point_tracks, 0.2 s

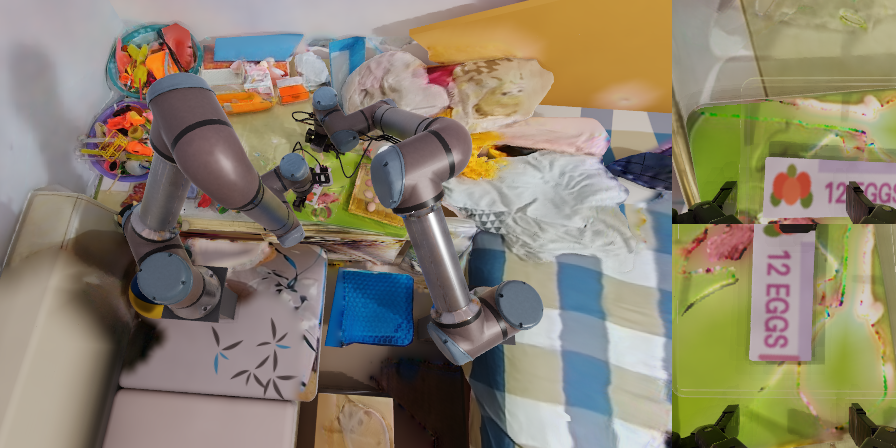R -37 -265 1395, -1 34 94, -93 -35 11, 87. L -102 -105 1328, 5 18 98, 33 -93 15, 87. Camera 1295, 1 -34 -94
0: (325.7, 134.4, 1.283)
1: (339.6, 157.5, 1.389)
2: (312.8, 148.0, 1.402)
10: (302.5, 185.0, 1.210)
11: (312.4, 180.6, 1.336)
12: (302.0, 208.4, 1.320)

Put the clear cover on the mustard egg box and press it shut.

0: (326.5, 134.9, 1.297)
1: (340.2, 157.7, 1.404)
2: (313.6, 148.3, 1.416)
10: (302.8, 187.1, 1.221)
11: (312.5, 182.5, 1.347)
12: (302.3, 210.3, 1.330)
